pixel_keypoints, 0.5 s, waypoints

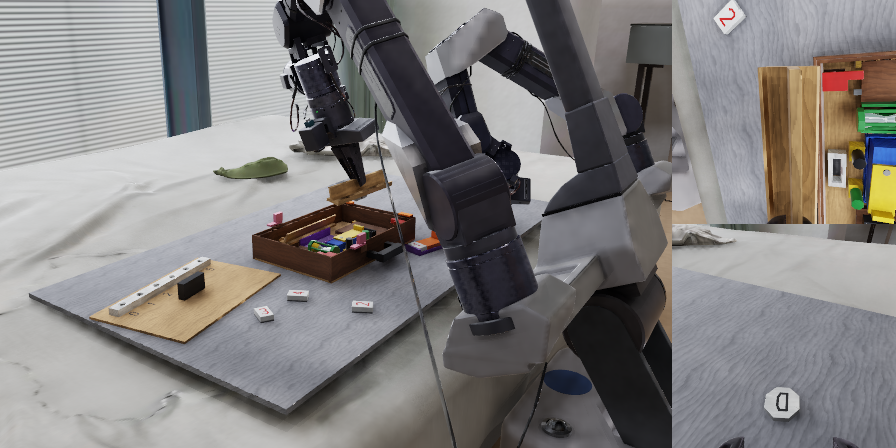R 310 -38 1285, 13 33 94, 99 4 -15, 42. L 32 -72 1030, 34 87 36, -75 2 66, 3. Camera 436, 0 -95 -32

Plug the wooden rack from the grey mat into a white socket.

R663436500641470499670472501 L497355573523452561532449564
